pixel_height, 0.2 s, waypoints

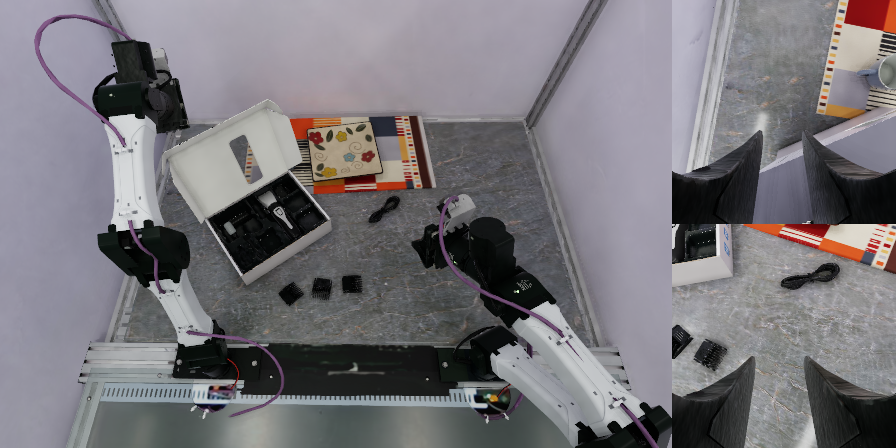R 165 762 393, -50 40 76, 86 15 49, 40. L -381 637 628, -17 71 69, 98 2 21, 31. Camera 944, -3 87 49, 100 3 0

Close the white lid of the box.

R423239182500500500501 L179134275492494496501
